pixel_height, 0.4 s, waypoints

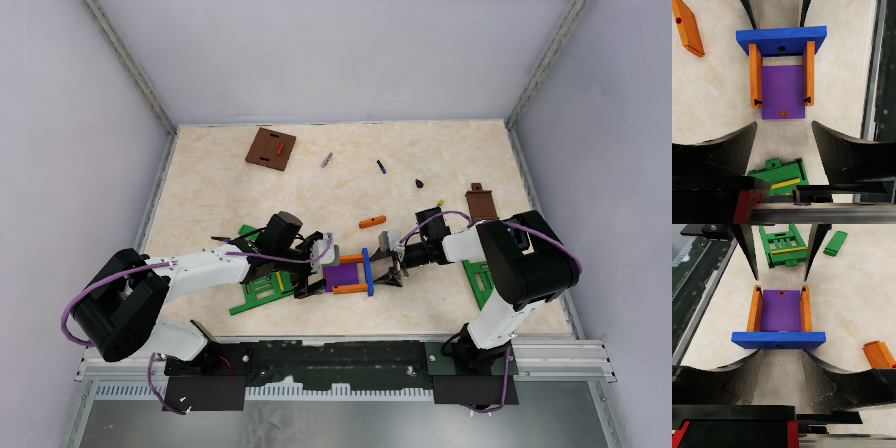R 75 840 324, -93 34 -10, -10 1 100, 59. L -64 821 307, 72 69 7, 8 1 -100, 87. Camera 862, -2 88 48, 100 3 0

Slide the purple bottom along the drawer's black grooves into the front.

R374271021500500501501 L320274042501501498501
